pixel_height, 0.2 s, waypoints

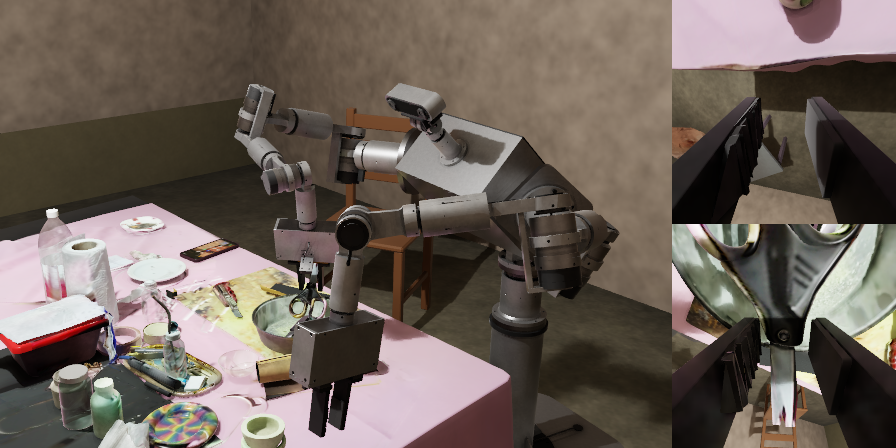R -56 743 1642, 3 96 27, -99 0 14, 34. L -13 685 1007, -13 98 -12, 72 17 67, 30. Base. Camera 866, 0 34 94, 100 0 0

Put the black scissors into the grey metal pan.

R314283123500498500489 L328422181500500500498 B500500501
